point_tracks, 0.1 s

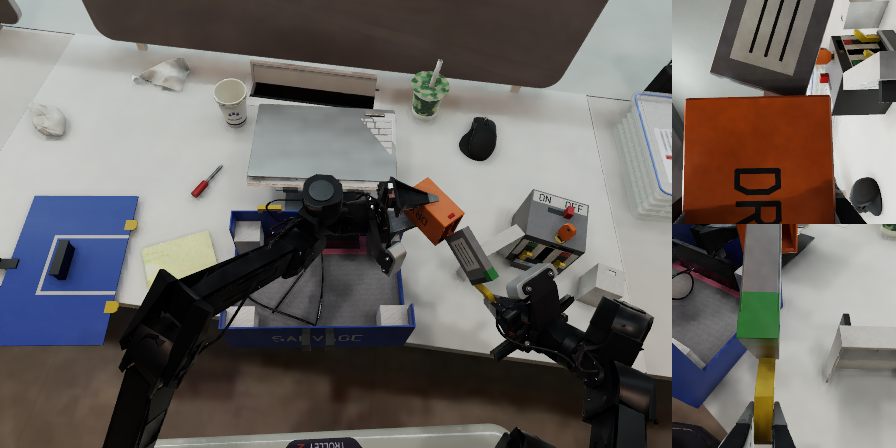R 257 128 728, -51 -33 79, 83 -43 36, 10. L 152 -24 754, 99 -9 9, -3 49 87, 68. Camera 850, 4 -49 -87
0: (560.7, 342.6, 0.633)
1: (487.2, 307.0, 0.723)
2: (500.0, 298.1, 0.733)
10: (355.8, 216.2, 0.743)
11: (420.9, 222.7, 0.792)
12: (431.8, 195.7, 0.716)

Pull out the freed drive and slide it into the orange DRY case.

0: (565.2, 342.4, 0.629)
1: (493.5, 302.2, 0.718)
2: (502.4, 296.0, 0.725)
10: (356.9, 218.1, 0.742)
11: (424.4, 220.6, 0.773)
12: (430.6, 206.2, 0.732)
